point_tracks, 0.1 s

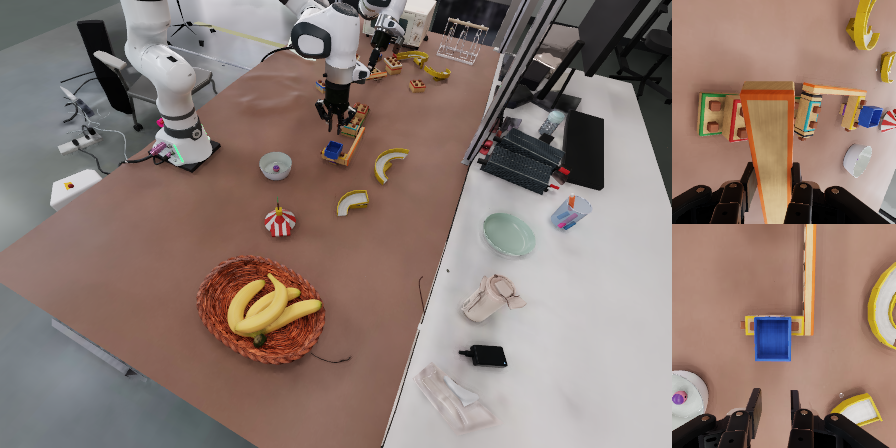R -5 -324 1039, -6 59 80, 94 30 -15, 28. L 137 -645 1317, -37 90 22, -4 22 -97, 31. Camera 851, 7 -59 -81
0: (336.9, 96.1, 0.943)
1: (328.0, 127.1, 1.042)
2: (341.3, 130.7, 1.035)
10: (378.7, 46.1, 1.290)
11: (368.1, 73.2, 1.291)
12: (367.4, 76.2, 1.342)

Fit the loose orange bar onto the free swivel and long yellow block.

0: (336.9, 96.1, 0.943)
1: (328.1, 127.2, 1.042)
2: (341.2, 130.6, 1.035)
10: (378.7, 45.8, 1.294)
11: (368.6, 73.5, 1.305)
12: (368.2, 75.0, 1.325)
